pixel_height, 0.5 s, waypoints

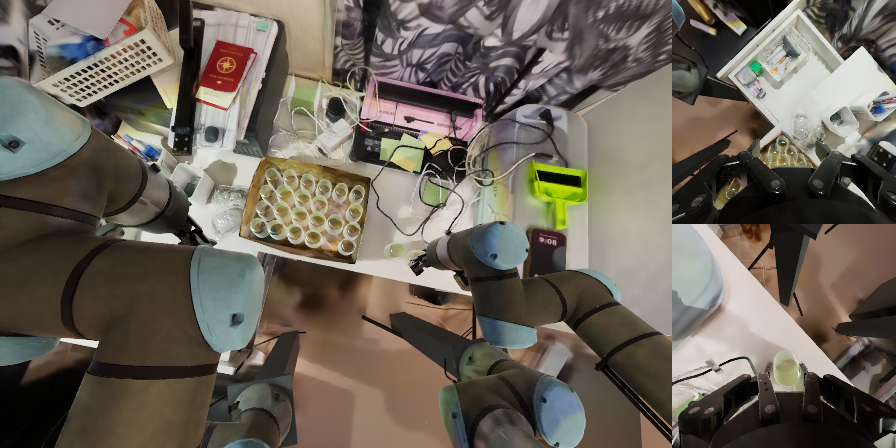R 289 670 48, 0 100 0, -82 0 -57, 45. L -223 480 92, -2 100 -2, -57 0 82, 88. Camera 722, 8 98 20, 100 -8 0

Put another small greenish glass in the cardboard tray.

R425257081500500500455 L199226242500500500500
